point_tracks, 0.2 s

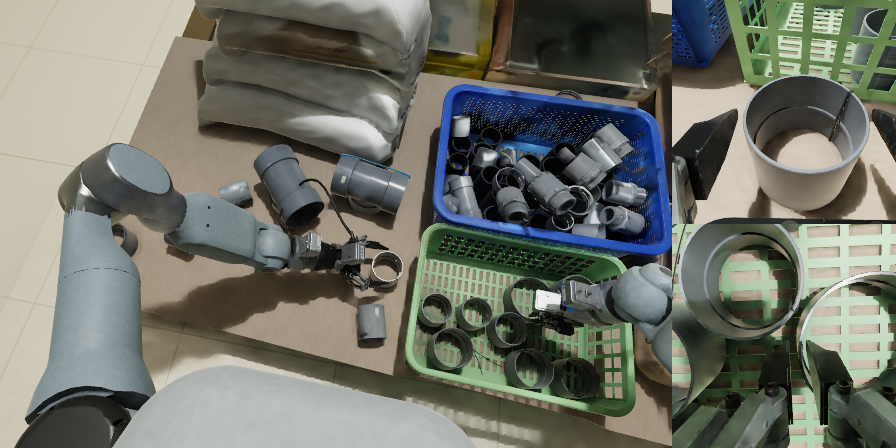R 447 215 947, -20 34 92, 19 -91 37, 12. L 123 101 995, 91 17 39, -1 93 -37, 84. Camera 1026, 0 -37 -93
0: (570.2, 311.1, 0.836)
1: (532.1, 325.7, 0.941)
2: (532.3, 311.7, 0.953)
10: (342.1, 259.7, 0.949)
11: (388.0, 287.8, 0.976)
12: (386.6, 245.6, 1.015)

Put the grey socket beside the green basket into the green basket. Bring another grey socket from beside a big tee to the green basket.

0: (565.2, 301.4, 0.811)
1: (526.5, 316.7, 0.916)
2: (526.8, 302.9, 0.927)
10: (337.6, 251.4, 0.901)
11: (386.1, 281.3, 0.928)
12: (384.6, 237.1, 0.967)
